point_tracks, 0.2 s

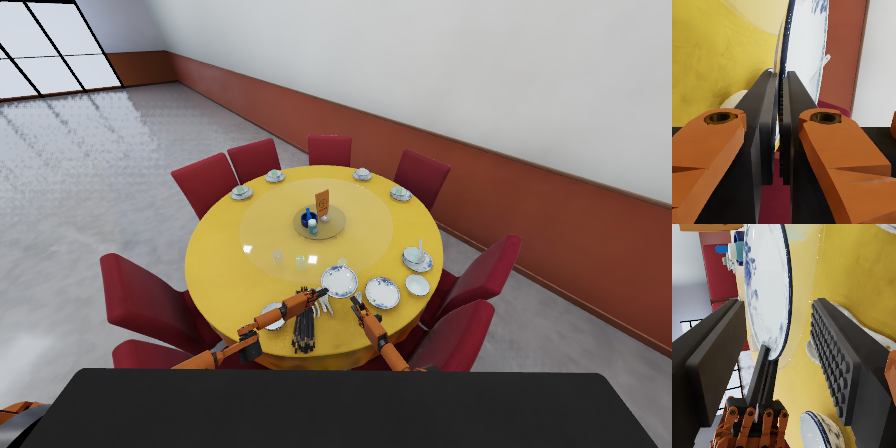R 71 310 835, -40 -34 85, 13 90 42, 34. L -48 283 896, 73 -16 66, 26 -83 -49, 2. Base. Camera 958, 1 -73 -68
0: (370.7, 326.7, 0.732)
1: (353.5, 298.4, 0.823)
2: (354.9, 308.8, 0.846)
10: (300.2, 303.3, 0.817)
11: (325.1, 289.9, 0.891)
12: (323.8, 293.5, 0.901)
base: (0.000, 0.000, 0.000)

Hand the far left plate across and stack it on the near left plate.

0: (369.8, 325.8, 0.741)
1: (353.0, 298.7, 0.834)
2: (354.0, 307.2, 0.853)
10: (300.2, 303.3, 0.817)
11: (325.0, 290.1, 0.891)
12: (323.9, 293.4, 0.901)
base: (0.000, 0.000, 0.001)
